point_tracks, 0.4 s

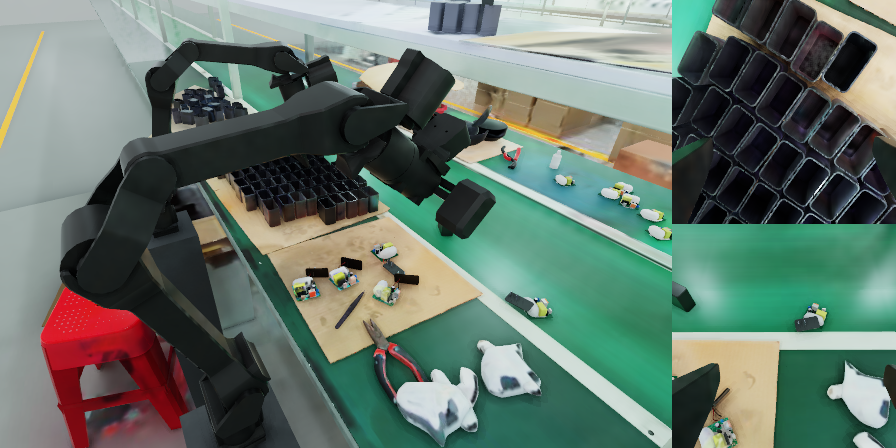R 162 -29 558, 66 33 68, 49 49 -72, 86. L -51 -180 990, 29 75 59, -52 64 -57, 86. Camera 568, -1 -83 -56
0: (404.0, 168.1, 0.477)
1: (425.1, 188.3, 0.596)
2: (477.3, 222.1, 0.520)
10: (299.7, 109.2, 0.920)
11: (304.0, 164.7, 0.960)
12: (326.8, 142.2, 1.021)

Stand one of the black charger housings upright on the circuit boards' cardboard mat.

10: (317.6, 134.2, 0.908)
11: (303.3, 186.1, 0.957)
12: (340.5, 173.7, 0.997)
